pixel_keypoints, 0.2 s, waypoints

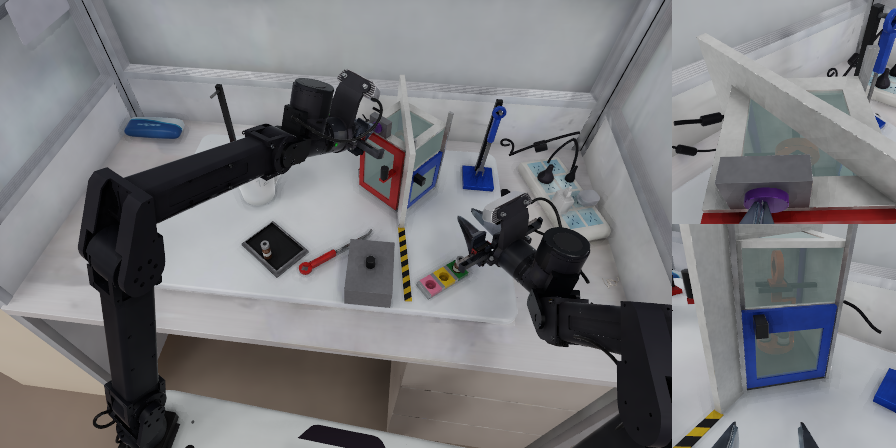R 240 -10 771, -48 -59 65, 87 -42 26, 29. L 64 -176 796, 67 -26 70, 70 55 -46, 0. Camera 710, -2 -62 -78

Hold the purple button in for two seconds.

R674529531611483521627466524
